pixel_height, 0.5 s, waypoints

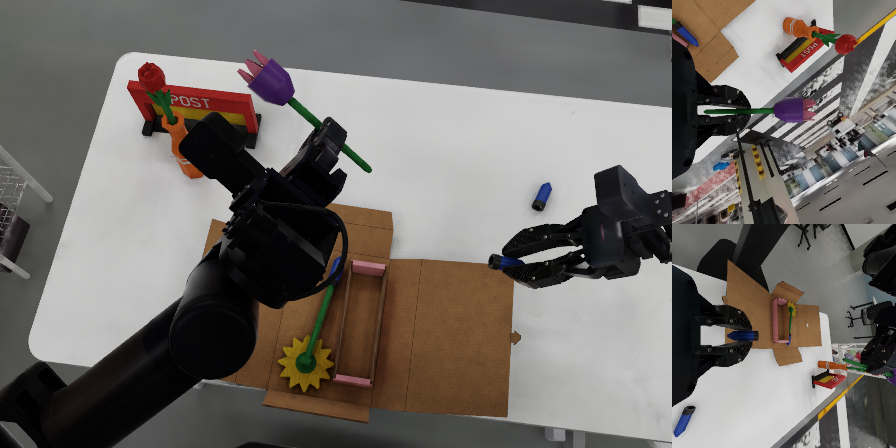R 250 767 249, -72 70 1, 11 10 99, 18. L -13 633 376, 20 53 83, 66 -70 29, 10. Camera 926, 0 93 37, 100 0 0

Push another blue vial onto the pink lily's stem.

R470233194492516519482 L324131296499500499490
